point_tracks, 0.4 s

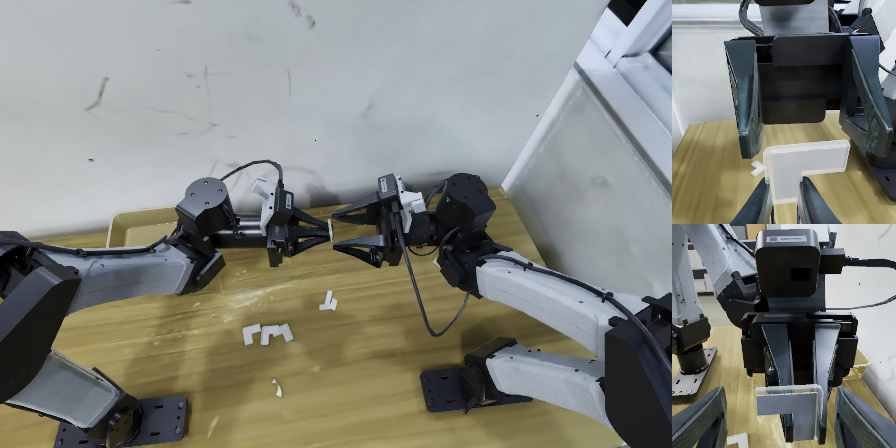R 8 10 566, -100 2 -6, -5 -82 57, 56. L -19 13 594, 100 1 8, 4 82 -57, 15. Camera 729, 6 -54 -84
0: (416.6, 228.9, 0.574)
1: (342.8, 251.1, 0.545)
2: (340.0, 211.0, 0.588)
10: (250.6, 231.2, 0.585)
11: (324.9, 240.6, 0.584)
12: (324.5, 222.9, 0.604)

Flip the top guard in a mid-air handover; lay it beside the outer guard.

0: (409.1, 230.0, 0.578)
1: (335.1, 251.1, 0.549)
2: (333.4, 211.2, 0.592)
10: (250.6, 231.3, 0.585)
11: (324.9, 239.3, 0.586)
12: (324.5, 224.2, 0.603)
